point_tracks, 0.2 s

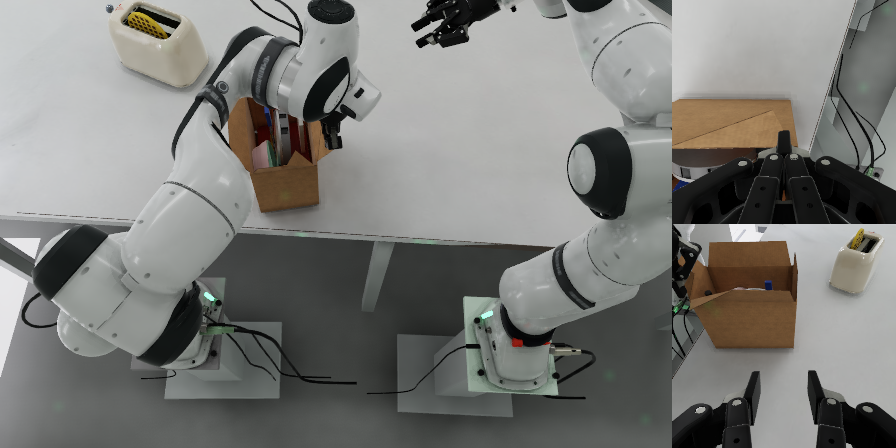R 176 -399 1070, -82 34 47, -14 -90 40, 42. L -12 -166 1044, -1 42 91, 15 90 -41, 0. Camera 1129, 1 -41 -91
0: (473.4, 3.3, 1.014)
1: (422.8, 45.5, 1.057)
2: (416.6, 23.3, 1.083)
10: (330.3, 106.1, 0.935)
11: (330.8, 147.0, 1.039)
12: (329.4, 138.9, 1.048)

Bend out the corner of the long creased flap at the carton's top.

0: (473.6, 3.4, 1.014)
1: (423.0, 45.6, 1.058)
2: (416.7, 23.2, 1.083)
10: (333.5, 108.6, 0.957)
11: (332.5, 148.7, 1.061)
12: (331.4, 140.6, 1.070)
